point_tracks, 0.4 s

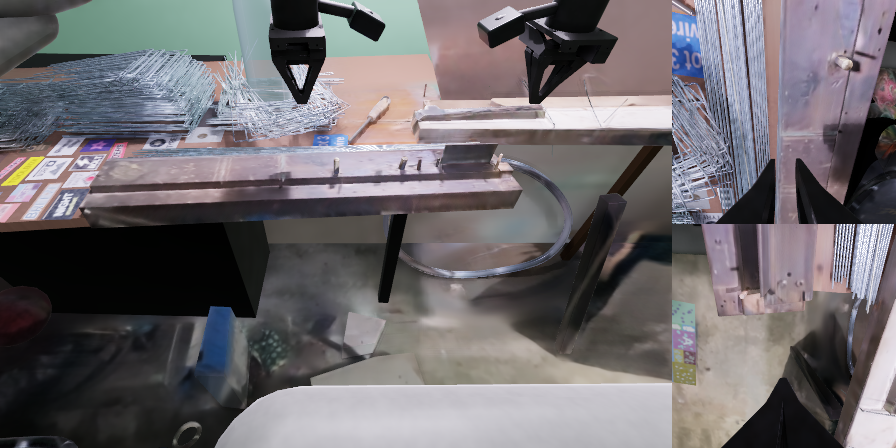R 290 -184 478, 0 70 72, -6 -72 70, 0. L -50 -187 478, 0 69 72, 10 72 -69, 12. Base. Camera 369, 0 -70 -72
0: (581.8, -2.6, 0.391)
1: (540.9, 99.5, 0.471)
2: (534.3, 93.2, 0.485)
10: (294.0, -5.3, 0.391)
11: (301.9, 99.0, 0.467)
12: (301.2, 89.0, 0.489)
base: (0.000, 0.000, 0.000)

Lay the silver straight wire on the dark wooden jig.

0: (582.0, -2.6, 0.391)
1: (541.1, 99.4, 0.471)
2: (534.5, 93.2, 0.485)
10: (296.0, -1.5, 0.399)
11: (303.4, 100.3, 0.475)
12: (302.7, 90.4, 0.497)
